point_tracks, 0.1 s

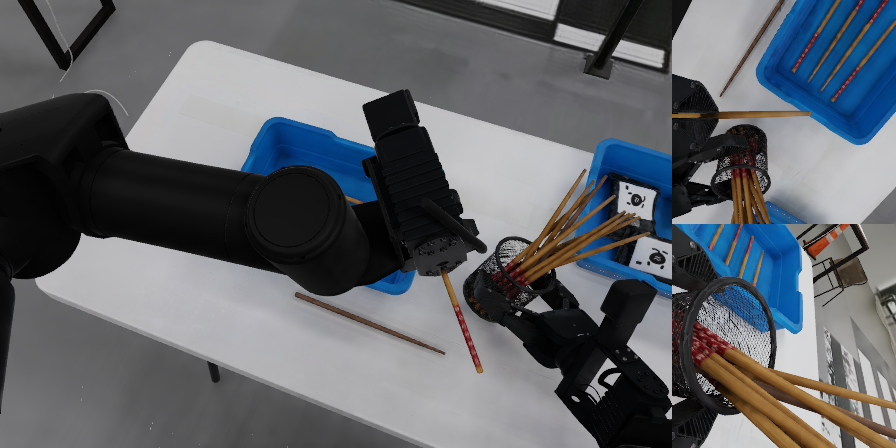R 240 70 800, -35 -56 75, 91 -1 41, 86. L 121 44 649, 25 29 93, 93 -32 -15, 6. Camera 835, 0 -46 -89
0: (556.7, 330.9, 0.710)
1: (473.1, 274.0, 0.778)
2: (530.9, 270.5, 0.822)
10: (430.4, 234.2, 0.538)
11: (450.4, 258.4, 0.647)
12: (429.1, 265.4, 0.651)

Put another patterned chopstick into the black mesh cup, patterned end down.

0: (556.7, 331.1, 0.710)
1: (484.9, 273.4, 0.787)
2: (520.2, 271.2, 0.813)
10: (470.5, 218.0, 0.511)
11: (485.8, 238.6, 0.621)
12: (467.4, 239.6, 0.626)
